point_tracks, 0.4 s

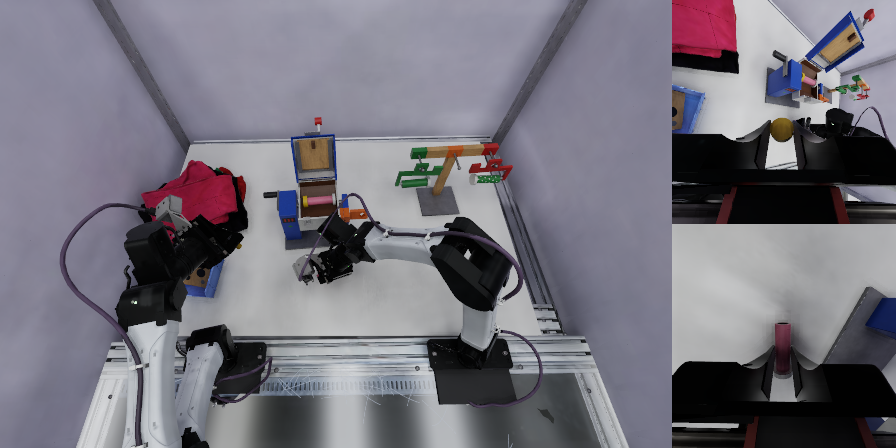R -16 138 891, -49 51 71, -43 -85 30, 23. L -237 34 708, 26 -49 83, 76 -42 -49, 34. Camera 860, -2 -51 -86
0: (352.4, 254.1, 0.806)
1: (333.5, 279.1, 0.885)
2: (327.1, 265.8, 0.898)
10: (198.6, 271.5, 0.609)
11: (239.0, 234.1, 0.695)
12: (224.8, 243.4, 0.721)

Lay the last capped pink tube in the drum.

0: (355.4, 248.4, 0.768)
1: (334.8, 272.5, 0.850)
2: (332.0, 266.0, 0.858)
10: (198.6, 271.5, 0.609)
11: (234.4, 237.1, 0.703)
12: (229.2, 240.6, 0.713)
